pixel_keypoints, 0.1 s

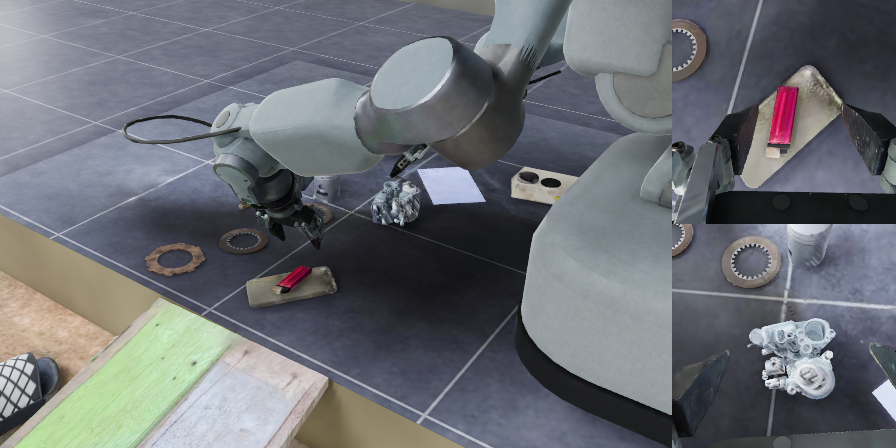R 126 -111 1414, -51 58 63, 45 -44 78, 101. L -59 29 1213, 18 47 87, 92 22 -31, 62. Camera 734, 0 -87 -50

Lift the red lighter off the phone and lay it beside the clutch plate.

R602354500552435498577397501 L440477507481542503441525505
